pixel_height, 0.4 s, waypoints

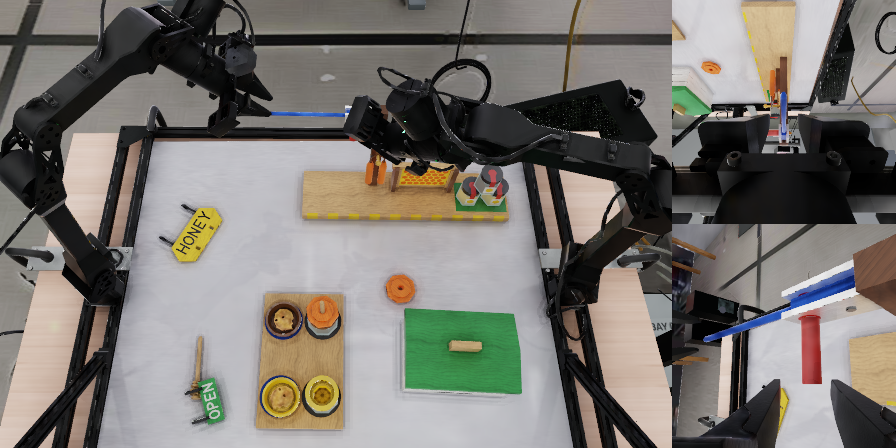R 50 718 501, -61 62 50, 71 70 -1, 26. L -117 715 564, 71 71 -1, 1 0 100, 30. Camera 1000, 1 90 43, 100 -1 0

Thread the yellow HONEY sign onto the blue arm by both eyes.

R366105368499500500501 L267092369512501483501
